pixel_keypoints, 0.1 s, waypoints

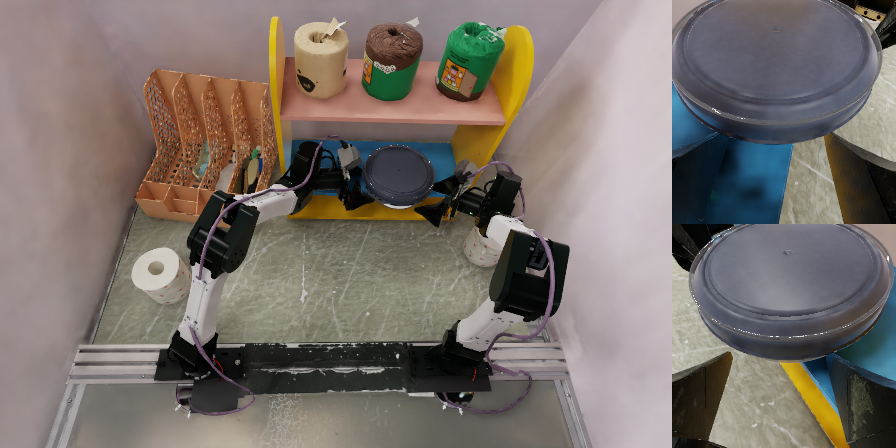R 243 -72 982, -86 -38 35, 52 -69 51, 90. L 84 -107 998, 96 -8 27, 21 83 -51, 90. Camera 944, 4 -52 -85

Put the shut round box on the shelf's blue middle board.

R634484499582477502597440495 L485446495533466494522419495
